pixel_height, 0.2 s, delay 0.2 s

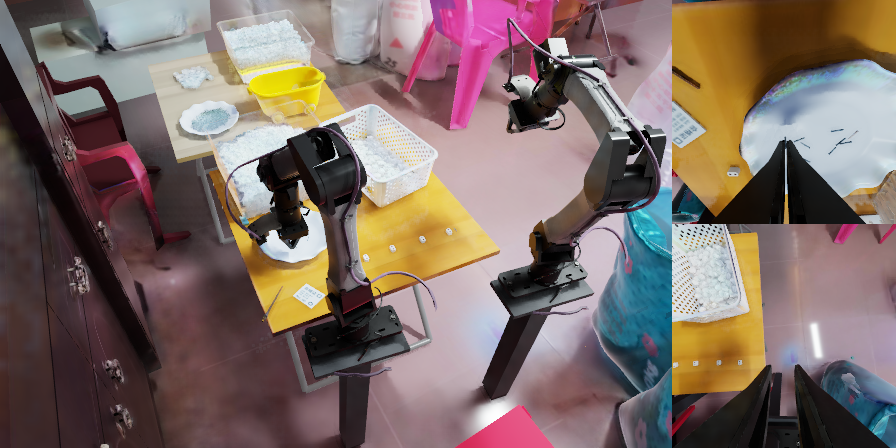R 419 732 1015, -17 87 45, 94 1 34, 23. L -114 953 848, 1 100 -1, -36 1 93, 1. Camera 991, 0 72 69, 100 1 0

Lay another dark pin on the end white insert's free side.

R516128259500500500501 L292242041501500500499
